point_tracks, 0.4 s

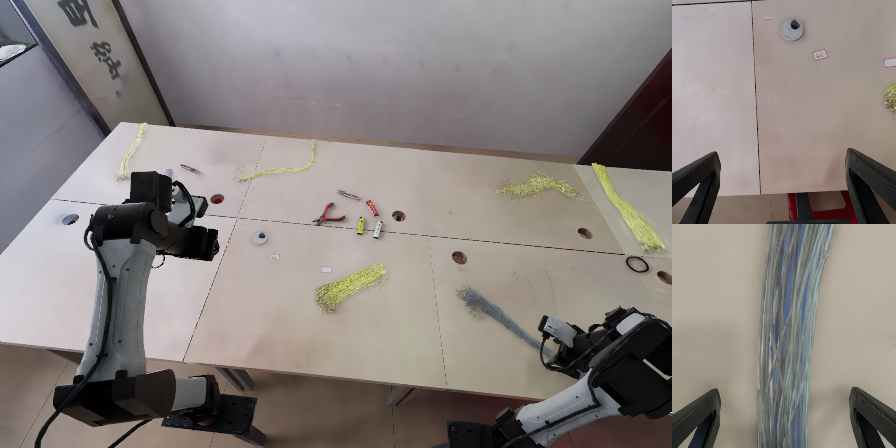R 609 360 867, -20 51 84, 61 -60 51, 84. L -315 50 706, 2 21 98, 99 11 -4, 83. Camera 900, 3 -63 -78
0: (592.4, 345.1, 0.767)
1: (549.5, 368.9, 0.840)
2: (558.9, 338.5, 0.894)
10: (168.4, 237.0, 0.589)
11: (219.5, 248.6, 0.704)
12: (175.1, 243.5, 0.708)

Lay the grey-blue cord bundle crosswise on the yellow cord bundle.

0: (590.5, 346.1, 0.773)
1: (548.0, 369.6, 0.846)
2: (557.5, 339.5, 0.900)
10: (168.4, 237.0, 0.589)
11: (219.6, 248.6, 0.704)
12: (175.0, 243.6, 0.708)
